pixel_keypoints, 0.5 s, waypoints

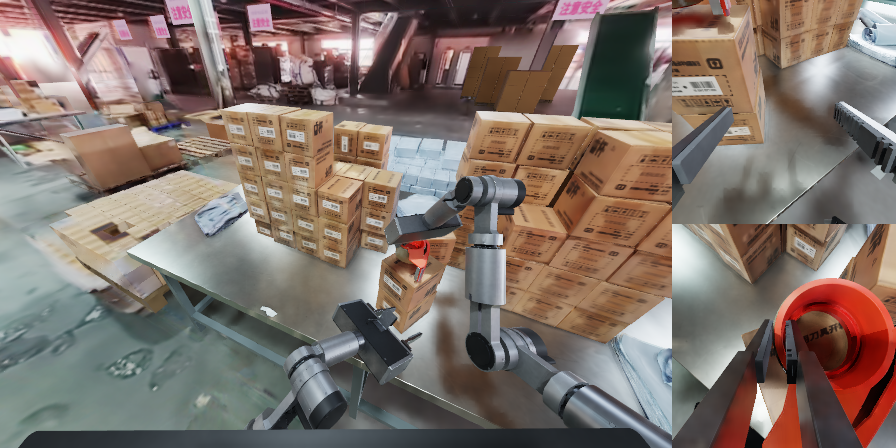R 192 61 682, -13 39 91, 97 -13 19, 10. L 170 244 568, 74 8 67, 56 47 -68, 78. Base. Head 0 36. Camera 754, 0 -81 -58

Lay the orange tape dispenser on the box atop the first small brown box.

R581513508560535508566532505 L539664500582668505555626496 B500500500 E500499
